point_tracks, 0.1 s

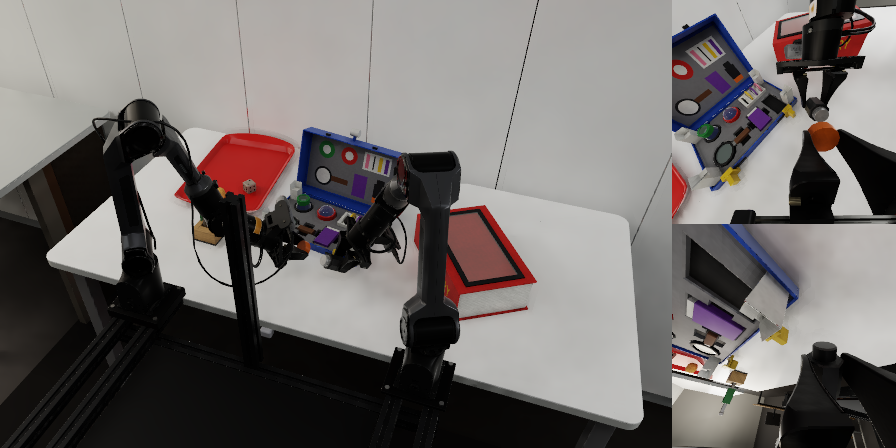R 15 88 1356, -50 67 55, 25 72 -65, 36. L -82 54 1306, 73 29 62, 24 75 -62, 35. Camera 991, 1 -77 -63
0: (369.0, 227.5, 1.290)
1: (339.2, 252.4, 1.374)
2: (345.3, 270.4, 1.338)
10: (257.3, 233.0, 1.231)
11: (302.5, 257.2, 1.288)
12: (297.7, 238.6, 1.323)

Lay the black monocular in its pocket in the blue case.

0: (367.3, 224.3, 1.285)
1: (336.8, 250.1, 1.365)
2: (341.4, 264.4, 1.337)
10: (265.4, 237.9, 1.229)
11: (311.1, 258.1, 1.288)
12: (307.0, 243.7, 1.315)
